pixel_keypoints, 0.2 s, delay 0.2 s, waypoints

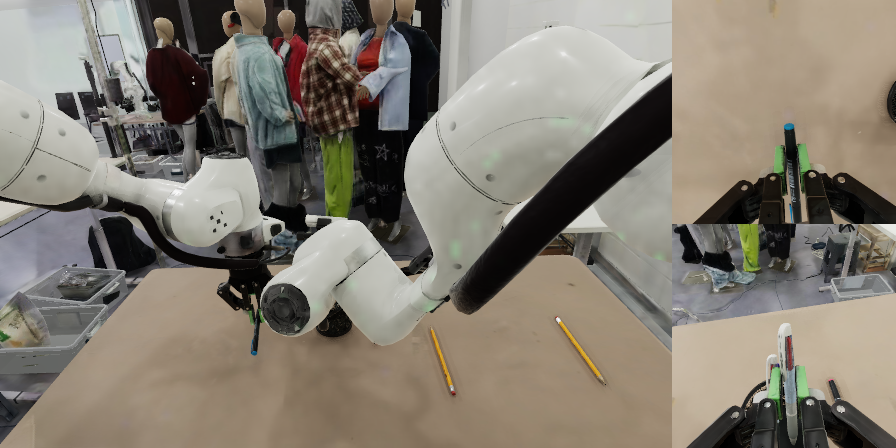R 0 94 825, 19 -3 98, 98 1 -19, 10. L -163 191 815, 7 90 43, 99 -11 7, 9. Camera 579, -7 -90 -43

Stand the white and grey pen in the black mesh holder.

R489604517496587514505587516 L411564501427636499417638500
